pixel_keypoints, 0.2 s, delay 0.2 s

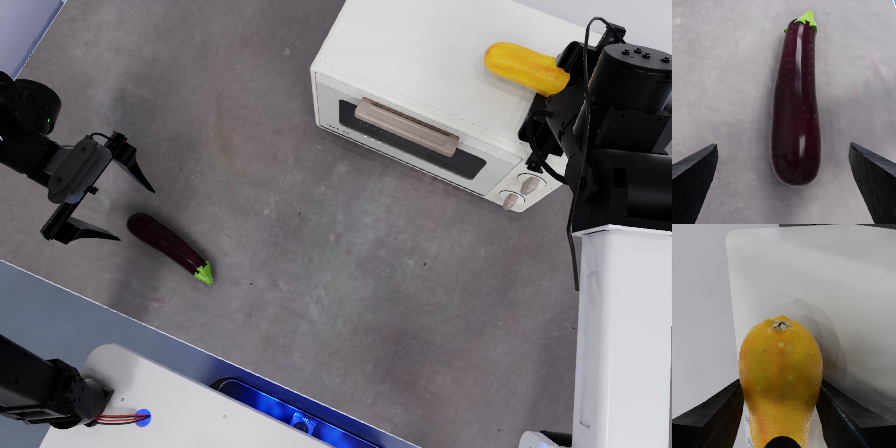R 263 -178 580, 9 -62 78, -25 74 62, 45. L -310 -20 710, 50 46 74, -53 83 -16, 84. Camera 759, -1 -23 -97

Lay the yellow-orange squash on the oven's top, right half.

R744350501724256510703311492 L219420507269533501314445506
